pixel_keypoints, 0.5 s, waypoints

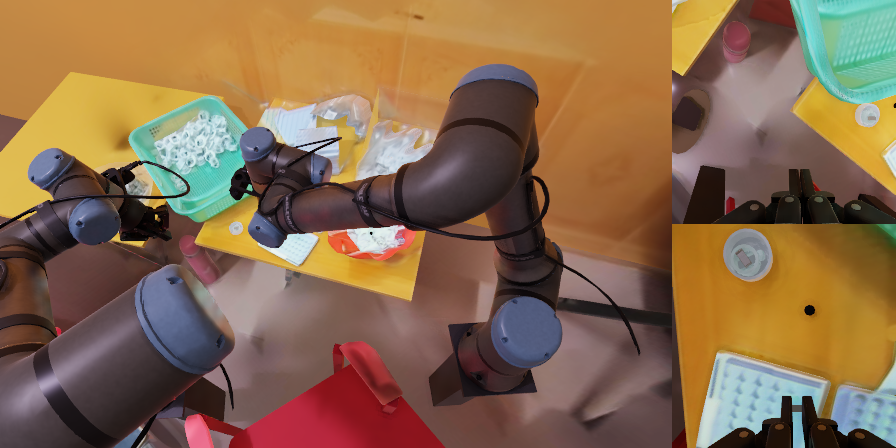R -153 -4 1089, 2 52 86, 28 -82 49, 11. L -410 26 968, 29 39 88, 87 -49 -7, 4. Camera 964, -1 -52 -86

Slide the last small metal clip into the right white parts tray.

R450442520454485521457476516 L294486500336512500326521500
